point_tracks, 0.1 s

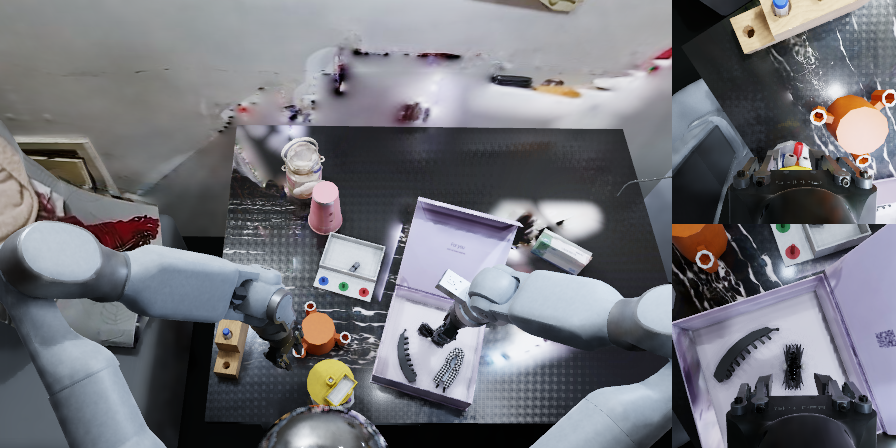R 234 237 1319, -18 37 91, 56 -72 41, 50. L -89 288 1235, 15 56 81, 48 -76 44, 35. Camera 1344, 1 -49 -87
0: (459.5, 317.0, 1.210)
1: (432.0, 341.6, 1.305)
2: (447.3, 317.1, 1.333)
10: (281.2, 337.5, 1.138)
11: (300.7, 349.4, 1.247)
12: (287.3, 371.9, 1.223)

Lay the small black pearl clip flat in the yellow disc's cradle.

0: (456.7, 319.0, 1.228)
1: (430.2, 343.1, 1.323)
2: (445.2, 318.8, 1.351)
10: (281.1, 337.5, 1.138)
11: (300.8, 349.2, 1.248)
12: (287.2, 372.1, 1.223)
